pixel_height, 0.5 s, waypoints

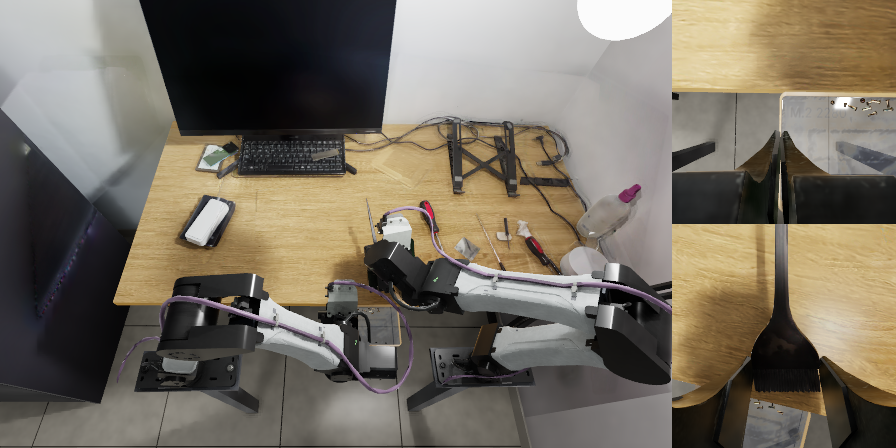R 119 762 350, -19 68 71, 97 3 23, 53. L 22 828 254, 1 60 80, 100 -3 1, 1. Camera 828, 1 85 53, 100 -2 0

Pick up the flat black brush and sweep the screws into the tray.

R384264076489509498459 L335316001504498505499
